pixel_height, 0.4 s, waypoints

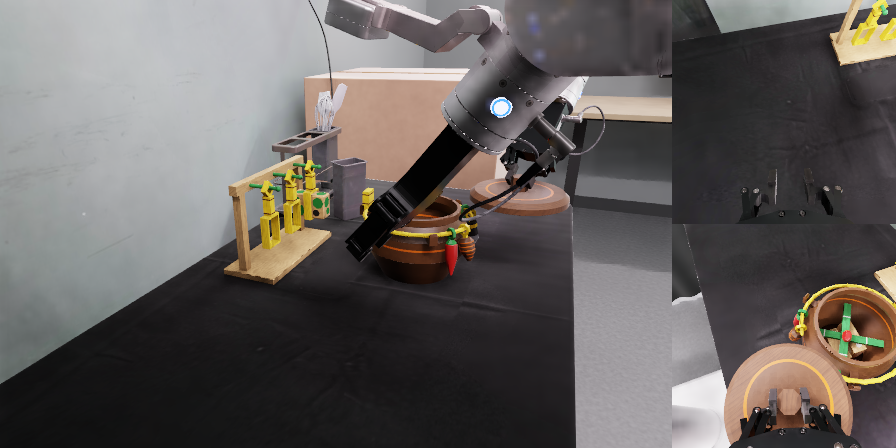R 284 207 717, -49 71 -51, -71 1 70, 24. L 31 173 403, -51 79 35, 56 0 83, 29. Camera 364, -1 37 93, 100 2 0

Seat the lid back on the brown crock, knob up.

R440160184500500502476 L373238192500500500501
